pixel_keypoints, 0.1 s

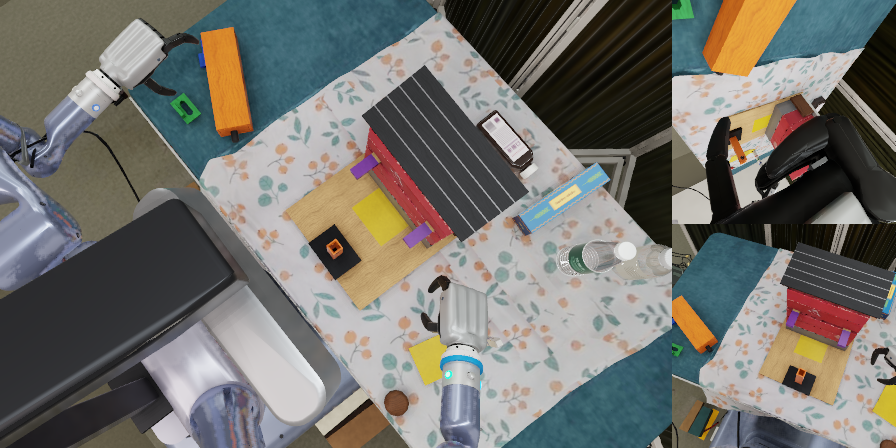R 171 145 928, -60 -8 79, 31 -94 13, 37, tips -36 65 130, -37 123 136, -33 84 80, -50 84 71, -68 90 65. L -292 -304 958, 78 18 60, 49 -77 -40, 99, tips 45 33 128, 48 147 139, 39 83 80, 54 85 69, 70 91 59. Camera 1108, 0 -16 -99

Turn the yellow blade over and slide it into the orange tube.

R661664497601655501616608502t500501500i500499500
